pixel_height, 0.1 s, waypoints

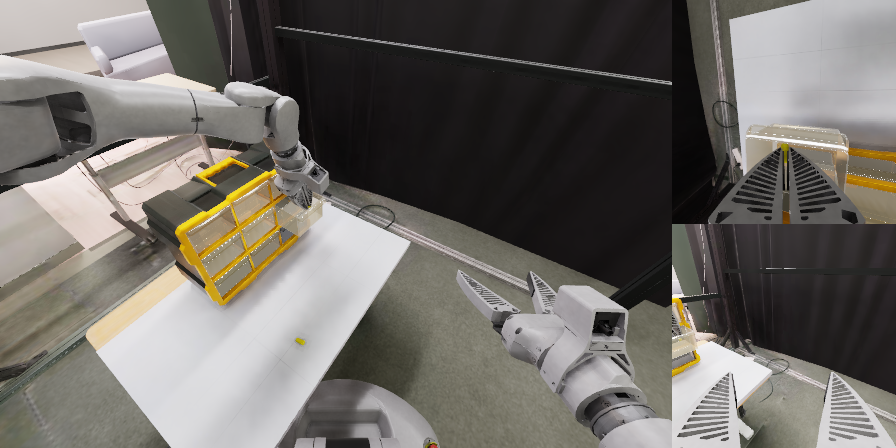R 298 424 289, 3 36 93, 100 0 -3, 119. L -87 520 609, 9 94 32, -55 31 -77, 4. Base. Camera 707, 0 70 71, 100 0 0

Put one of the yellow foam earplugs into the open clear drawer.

R496278282 L307208171500500501496 B499500500
